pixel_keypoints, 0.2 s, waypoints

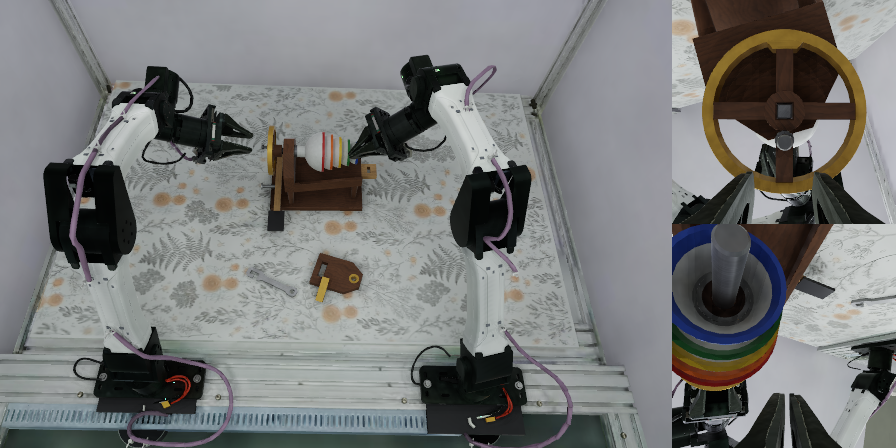R 37 -140 958, -79 40 47, 33 92 -23, 4. L -181 -164 969, 87 12 48, 0 -97 23, 30. Camera 956, 3 -49 -87

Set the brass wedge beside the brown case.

R569359477519399488528418496 L349358492410358494409397493
